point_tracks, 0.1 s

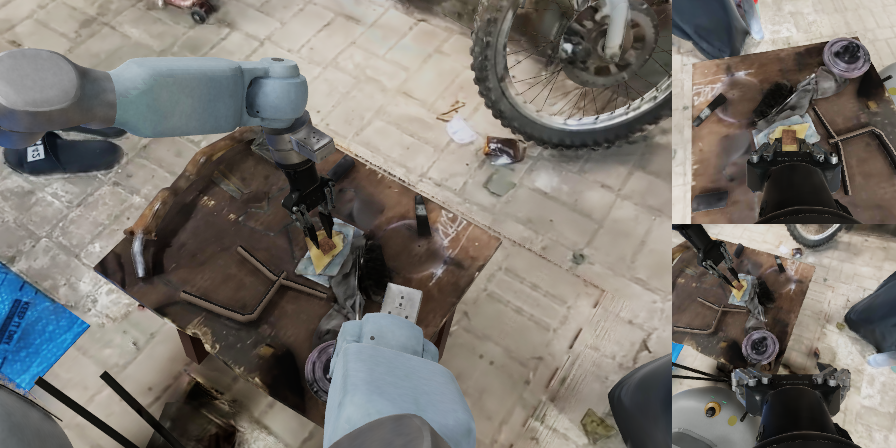R 73 212 997, 9 27 96, 96 23 -16, 103. L -22 28 1278, 22 75 63, -74 55 -39, 26. Camera 1094, 1 -58 -82
0: (388.3, 375.2, 0.882)
1: (346.5, 370.5, 1.007)
2: (435.7, 394.4, 0.987)
10: (305.6, 185.5, 1.203)
11: (312.9, 247.7, 1.269)
12: (333.1, 232.6, 1.287)

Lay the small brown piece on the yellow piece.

0: (388.3, 375.3, 0.882)
1: (346.0, 370.3, 1.007)
2: (436.0, 394.5, 0.987)
10: (305.7, 185.5, 1.203)
11: (314.6, 246.4, 1.271)
12: (331.4, 234.0, 1.285)
